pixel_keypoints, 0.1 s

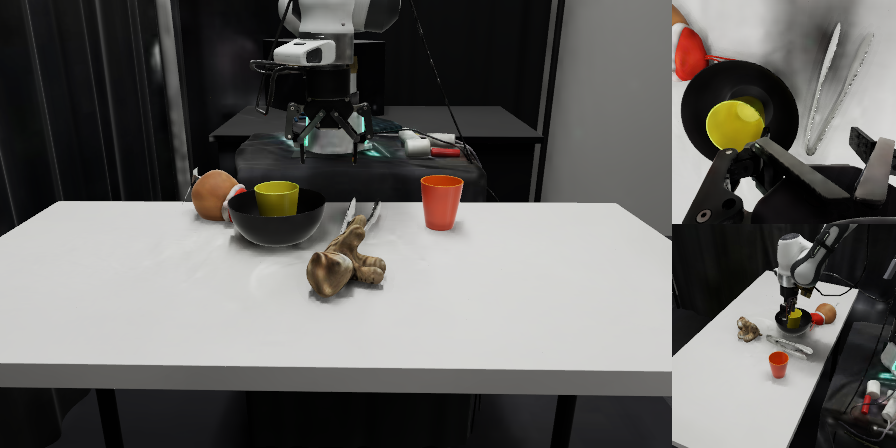R -12 -104 986, 0 94 34, 100 -1 3, 85. Camera 373, -1 -94 -34

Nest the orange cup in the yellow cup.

R512304507482408507541408507
